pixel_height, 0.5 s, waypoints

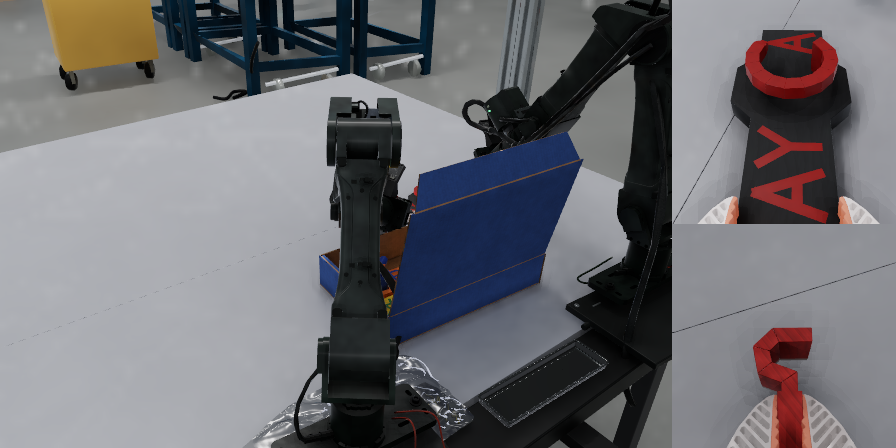R 313 583 1173, -20 74 64, 96 1 28, 9. L 131 609 1071, 56 42 72, 79 1 -61, 39. Camera 625, 0 51 86, 100 0 0

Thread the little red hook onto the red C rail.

R484184044504478501492 L402212016500500500490
